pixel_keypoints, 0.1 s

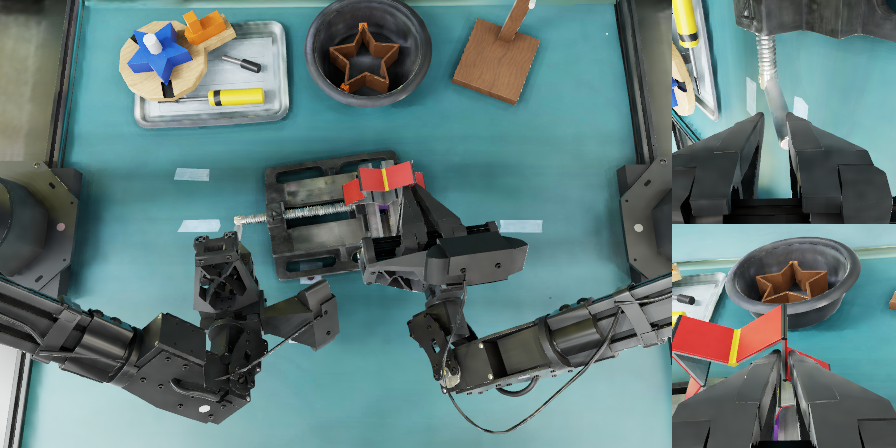R 86 -38 562, -17 -88 45, 98 -11 15, 3. L -130 30 617, -12 -59 80, 7 80 60, 12. Camera 674, -2 -23 -97

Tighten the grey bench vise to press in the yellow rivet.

R602597500567453501581450500 L384574452401525479397495494
